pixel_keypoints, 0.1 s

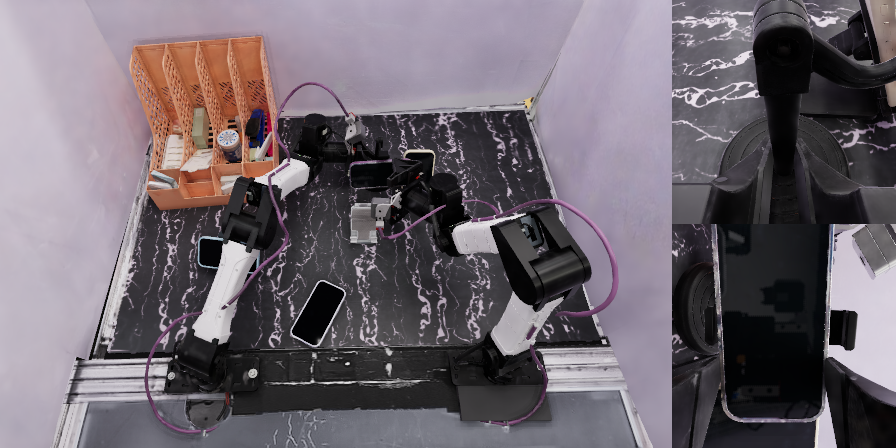R 140 -116 1024, -66 -47 59, -6 -75 -66, 76. L 110 -165 1135, 99 2 10, 3 86 -50, 16. Camera 957, -3 -50 -86

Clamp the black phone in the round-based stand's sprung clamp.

R597456493557439482558410509 L494418515538426519538419513
